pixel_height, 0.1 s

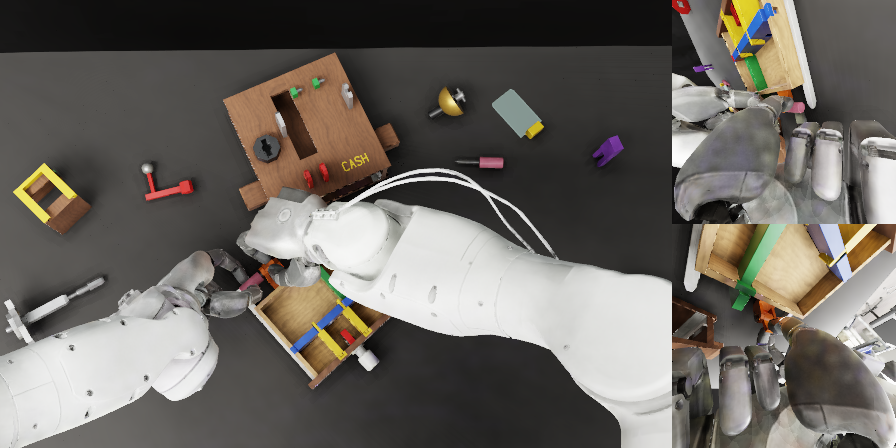R -91 984 174, -18 97 -17, 61 -2 -79, 3, tips -43 -86 189, -40 -95 188, -23 -75 100, -5 -78 94, 15 -85 83. L -113 1001 153, 62 79 2, -65 50 58, 11, tips -38 87 191, -38 106 191, -17 77 102, 2 78 96, 21 80 84. Camera 1026, 0 97 23, 100 0 0

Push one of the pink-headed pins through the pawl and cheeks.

R267266043500500500497t500500500i500500500 L253282025499500501489t500500500m500500500l500500500
